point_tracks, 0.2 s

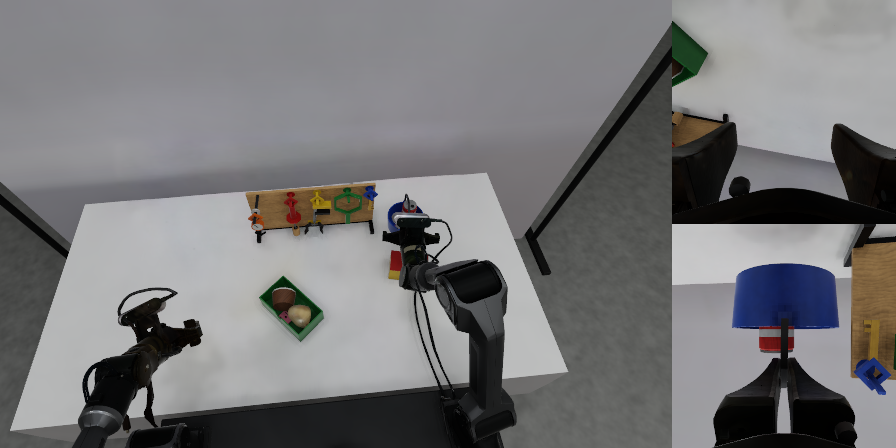R 197 -7 1060, 7 -58 81, -100 -4 6, 5. L -346 237 862, -1 -1 100, -96 29 -1, 72. Camera 1042, -2 -56 -83
0: (412.5, 249.4, 0.963)
1: (413.2, 221.5, 1.059)
2: (404.1, 221.1, 1.061)
10: (154.6, 349.7, 0.742)
11: (159.2, 337.4, 0.862)
12: (199.2, 325.3, 0.862)

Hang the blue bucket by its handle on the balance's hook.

0: (399.1, 258.5, 0.948)
1: (399.3, 229.3, 1.045)
2: (391.8, 229.1, 1.046)
10: (154.6, 349.8, 0.742)
11: (159.2, 337.5, 0.862)
12: (199.2, 325.4, 0.862)
